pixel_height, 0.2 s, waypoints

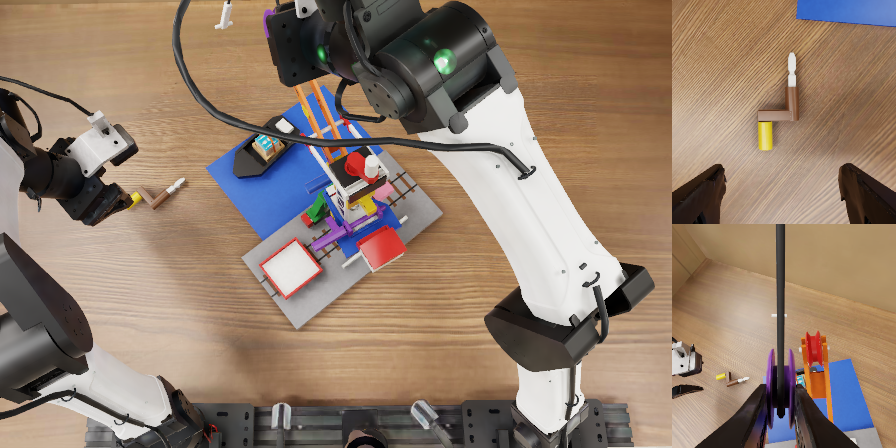R -57 492 376, -49 63 61, 85 21 48, 15. L -344 776 312, 28 93 24, 68 -2 -73, 62. Camera 890, -1 95 31, 100 1 0

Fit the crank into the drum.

R299037375499500485485 L112187114500500500501
